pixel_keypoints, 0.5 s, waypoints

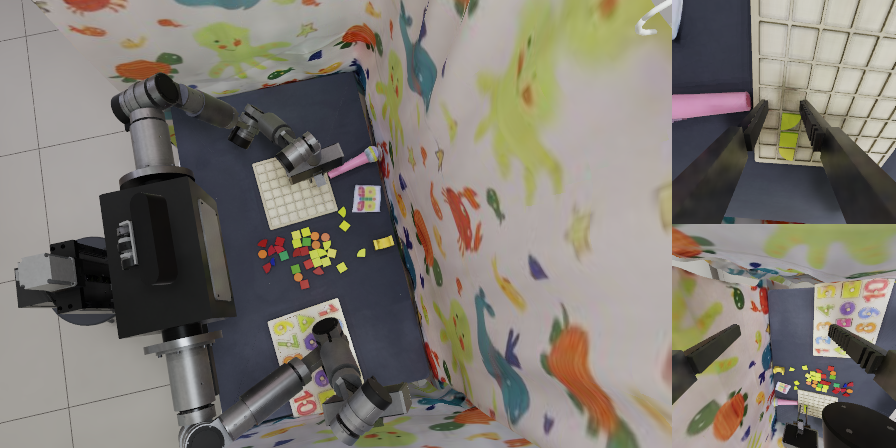R 100 370 1071, 28 12 95, -94 25 24, 92. L -60 -139 1451, 0 19 98, -93 37 -7, 32. Camera 1439, 0 -18 -98

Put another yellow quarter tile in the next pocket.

L506465495501486495510471496
